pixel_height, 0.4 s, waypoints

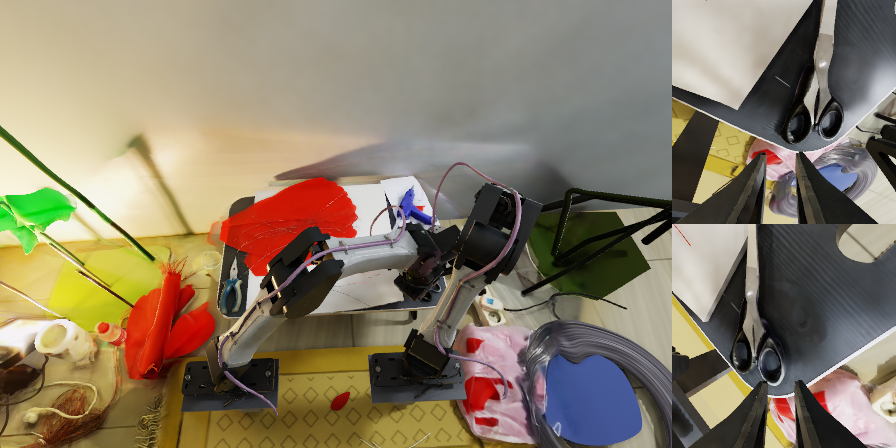R 264 852 426, -40 89 -20, 62 43 66, 17. L 192 838 370, 19 98 7, 73 -19 66, 19. Camera 902, -1 83 56, 100 2 0

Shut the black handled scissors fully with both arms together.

R447266078498501501499 L415286082501500500499
